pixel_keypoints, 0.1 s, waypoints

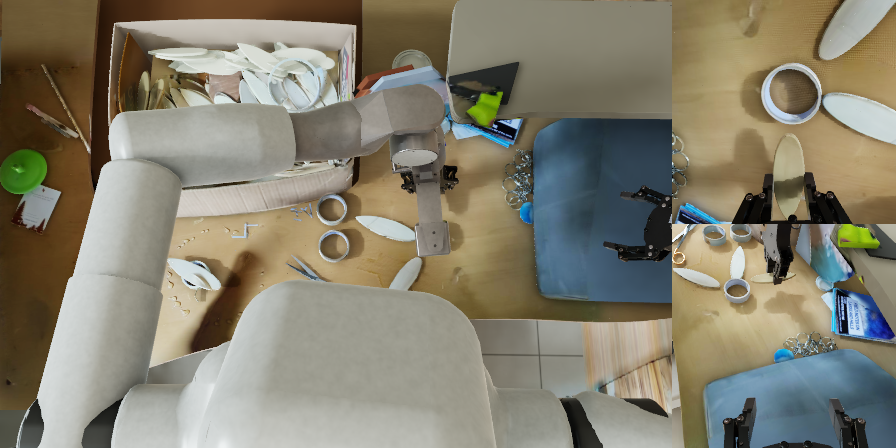R 416 -4 899, -61 -18 77, 34 -94 5, 69. L 159 -58 1030, 20 25 95, -98 10 18, 28. Camera 1021, 0 -25 -97

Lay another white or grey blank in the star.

R865517500774541500793451500 L592412509590448506602448510
